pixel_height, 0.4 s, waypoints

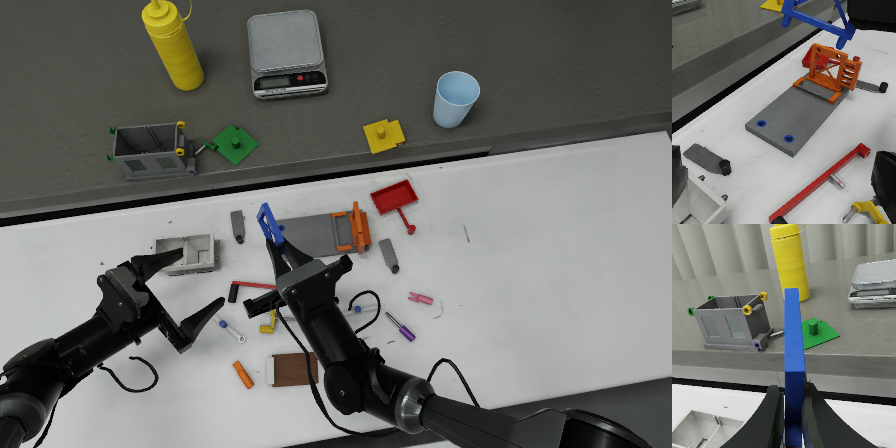R -86 598 214, -51 15 85, 86 20 48, 7. L -215 646 175, 68 36 64, 68 1 -73, 97. Camera 794, 0 92 38, 100 0 0

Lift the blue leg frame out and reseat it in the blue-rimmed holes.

R274237150489523487493 L192278146499495499501
